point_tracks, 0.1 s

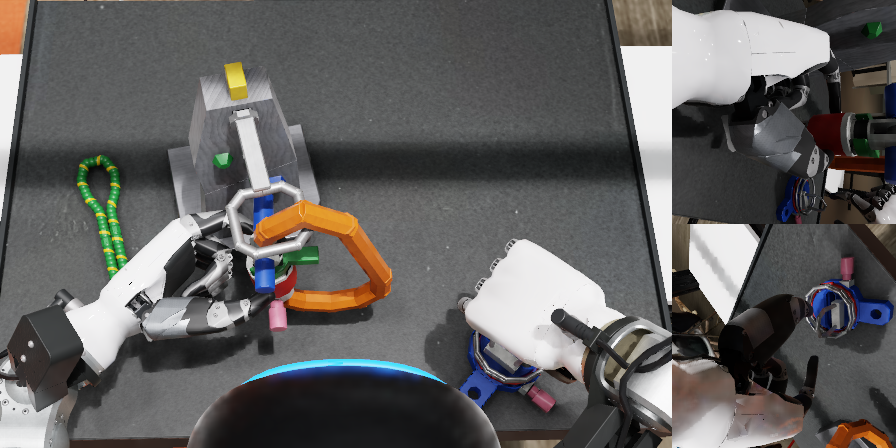R 149 97 803, 9 29 95, -78 -58 25, 48, tips 5 69 185, -5 134 181, -14 82 116, -32 84 115, -51 89 116. L -57 37 772, 99 -4 -15, -3 91 -42, 36, tips -3 -72 184, -12 -126 180, -21 -81 116, -38 -83 114, -56 -87 113. Camera 861, 3 -42 -91
0: (526.9, 309.3, 0.689)
1: (545.9, 363.4, 0.795)
2: (479.3, 314.5, 0.812)
3: (0.005, 0.069, 0.185)
4: (-0.005, 0.134, 0.181)
5: (-0.014, 0.082, 0.116)
6: (-0.032, 0.084, 0.115)
7: (-0.051, 0.089, 0.116)
10: (126.0, 274.8, 0.790)
11: (264.6, 302.5, 0.761)
12: (268.5, 238.2, 0.784)
13: (-0.003, -0.072, 0.184)
14: (-0.012, -0.126, 0.180)
15: (-0.021, -0.081, 0.116)
16: (-0.038, -0.083, 0.114)
17: (-0.056, -0.087, 0.113)

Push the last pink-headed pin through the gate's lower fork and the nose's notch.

0: (526.8, 312.1, 0.690)
1: (548.8, 368.7, 0.795)
2: (476.3, 315.8, 0.813)
4: (-0.005, 0.133, 0.181)
10: (125.8, 274.8, 0.790)
11: (265.8, 281.2, 0.768)
12: (267.2, 258.4, 0.776)
